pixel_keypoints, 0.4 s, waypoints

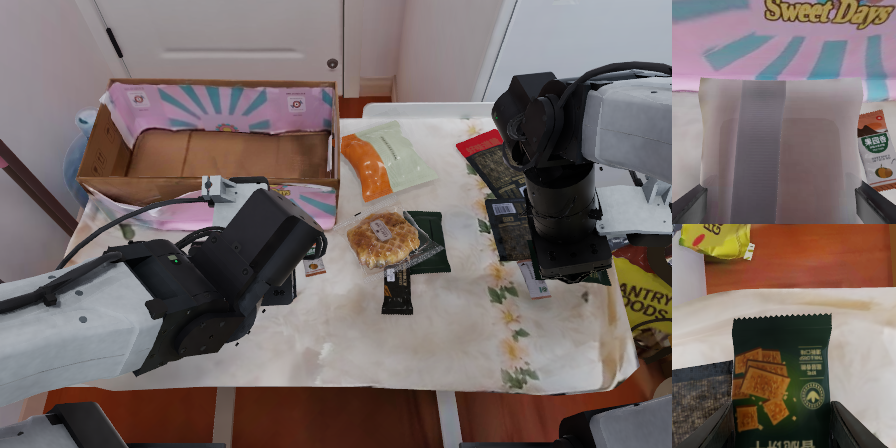R 272 39 561, 42 49 76, -2 85 -53, 46. L -100 40 571, -4 -15 99, 100 -4 3, 61. Camera 570, 0 -52 -86

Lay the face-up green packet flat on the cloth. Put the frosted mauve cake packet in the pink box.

R722469499722515497734585501 L389524339446491375374495375
